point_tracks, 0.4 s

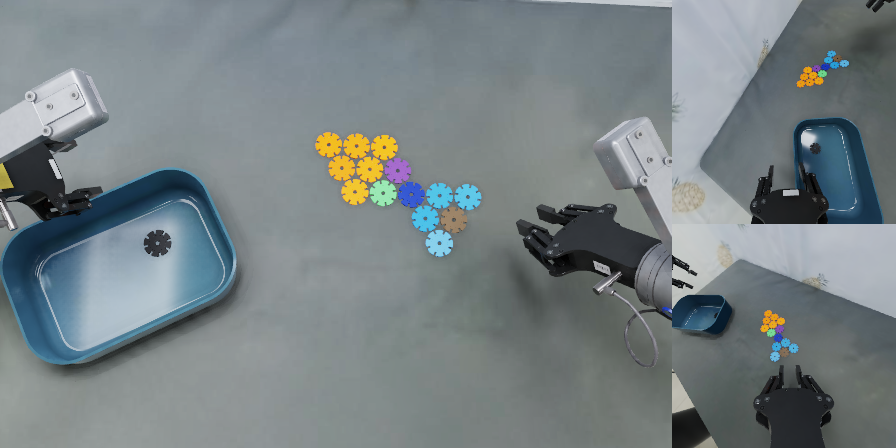R 205 -1 751, -50 -28 82, 80 -50 31, 21. L -265 -55 755, 30 -12 94, 44 90 -2, 47. Camera 848, 2 -26 -96
0: (637.4, 260.7, 0.652)
1: (524.2, 233.0, 0.744)
2: (553.2, 212.6, 0.757)
10: (-12.8, 177.2, 0.642)
11: (89.7, 199.4, 0.755)
12: (61.2, 139.9, 0.756)

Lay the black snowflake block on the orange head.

0: (651.9, 274.8, 0.653)
1: (531.0, 264.5, 0.742)
2: (554.1, 240.3, 0.758)
10: (23.0, 175.7, 0.646)
11: (101.9, 219.0, 0.760)
12: (92.1, 155.9, 0.765)
